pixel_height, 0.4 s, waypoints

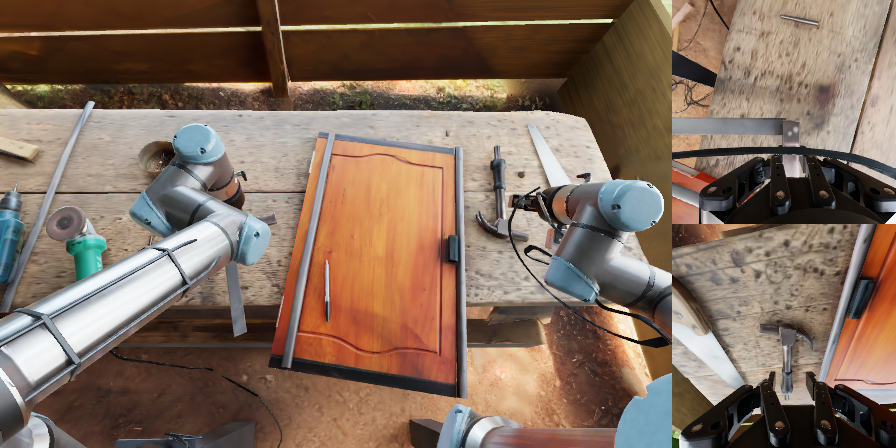R 455 683 387, 7 87 50, -99 0 15, 49. L -231 753 366, 0 100 0, -26 0 97, 28. Camera 820, 1 90 44, 100 -1 0

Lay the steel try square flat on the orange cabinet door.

R525204137500500500499 L297218093501478500472
